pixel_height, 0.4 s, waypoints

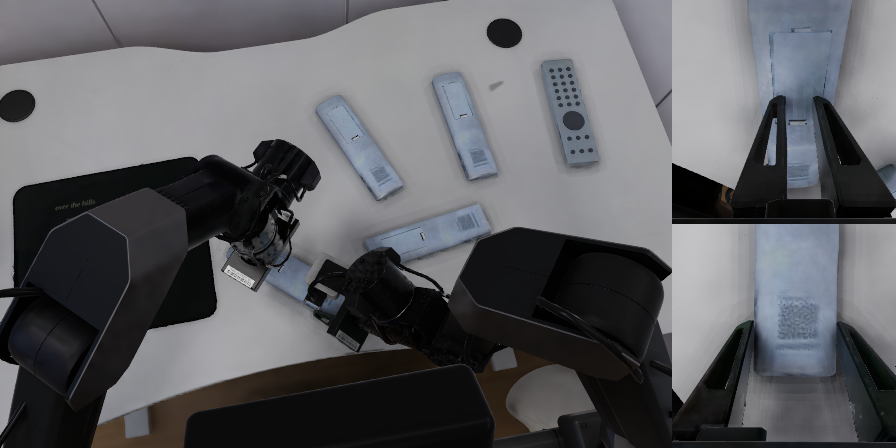R -7 765 152, -57 76 32, 49 0 87, 49. L -91 747 201, 3 100 2, 51 -4 86, 16. Camera 778, 0 95 32, 100 0 0

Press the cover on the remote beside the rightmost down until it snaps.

R331298013500500501486 L266257061499501501540
